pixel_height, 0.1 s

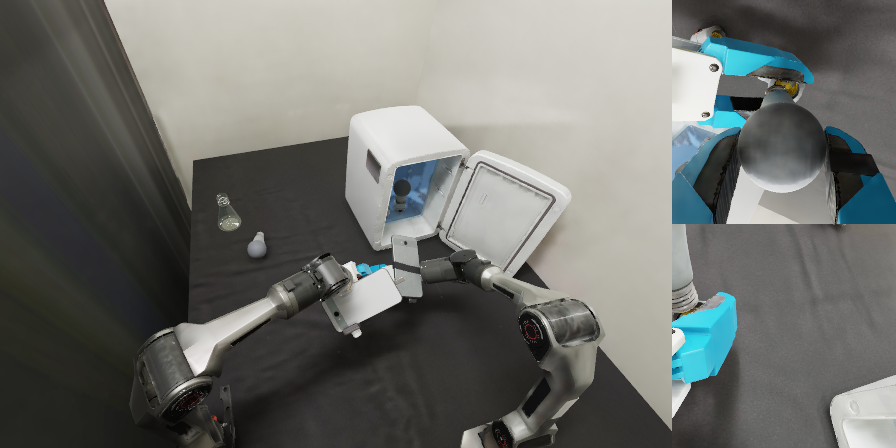R 82 793 500, -79 57 22, 0 -35 94, 35. L 63 699 467, 25 84 48, -89 40 -23, 57. Camera 869, 2 73 68, 100 -3 0

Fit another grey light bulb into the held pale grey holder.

R357287077500500500465 L351278165496500505490
